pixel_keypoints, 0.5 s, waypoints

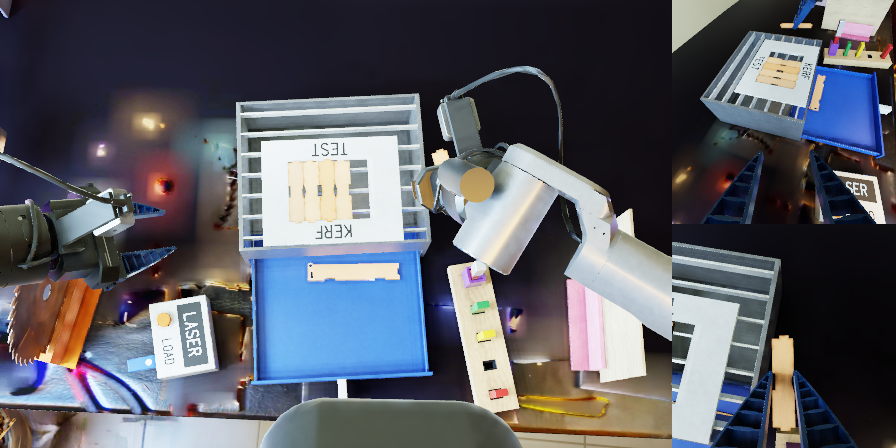R 152 -61 1066, -10 -17 98, 97 -24 6, 20. L -220 10 983, 75 -10 65, 32 92 -23, 45. Camera 1142, 0 -25 -97

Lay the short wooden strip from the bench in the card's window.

R566456490542438492566434491 L232529500333552500318475501
